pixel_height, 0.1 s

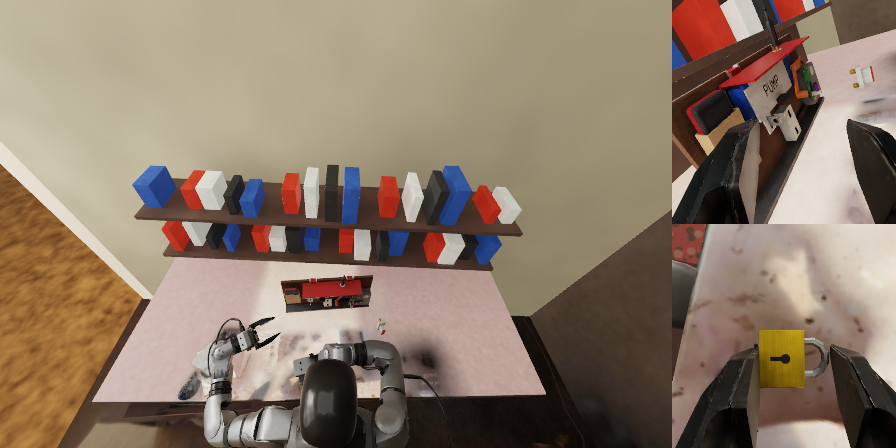R -69 1008 239, -47 87 -13, -26 0 97, 37. L -181 862 348, 89 -8 46, 45 37 -81, 48. Camera 1021, 2 72 70, 100 -3 0

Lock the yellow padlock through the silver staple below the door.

R307373033502498503489 L279328156504507503502
